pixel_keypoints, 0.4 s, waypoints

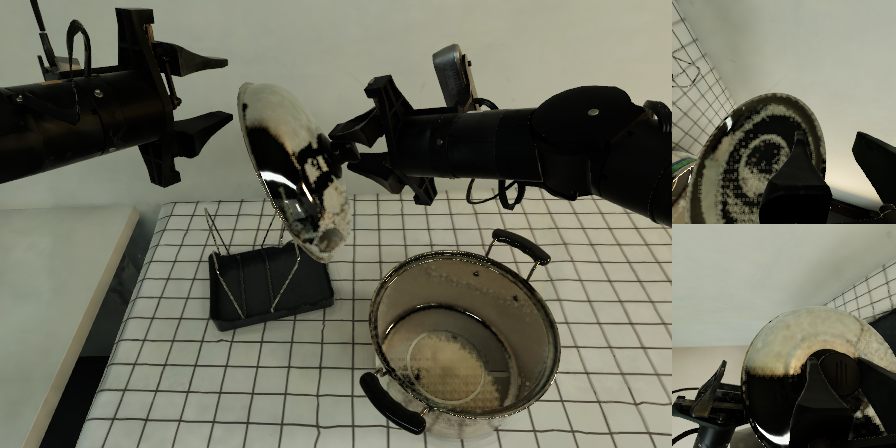R 17 -84 441, -73 -12 67, 43 68 60, 36. L -120 -130 394, 54 -41 74, 5 -86 -51, 46. Camera 579, -5 -68 -73

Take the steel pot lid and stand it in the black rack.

R616384500511374525519396476 L306332554408250548412341539
